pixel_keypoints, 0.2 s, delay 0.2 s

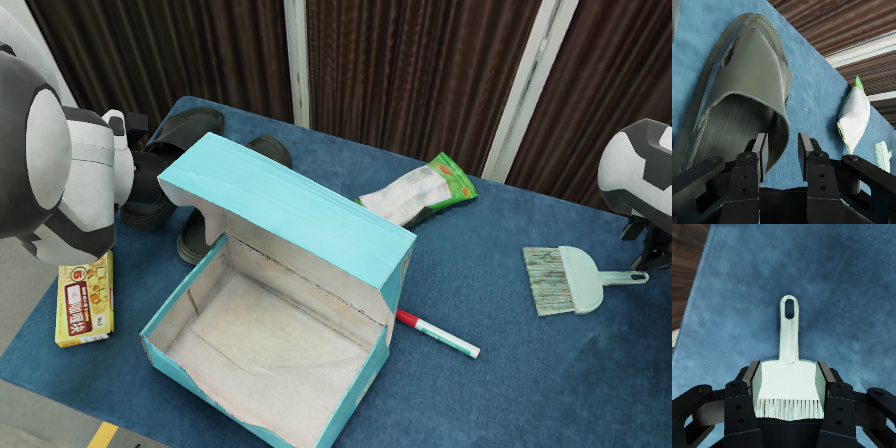R 435 34 877, 0 53 85, 4 85 -53, 42. L -185 -58 950, 73 6 68, 66 -32 -68, 25. Camera 859, 0 -54 -84

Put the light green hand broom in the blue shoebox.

R838465500792506501806565499 L309435487389441488376455485
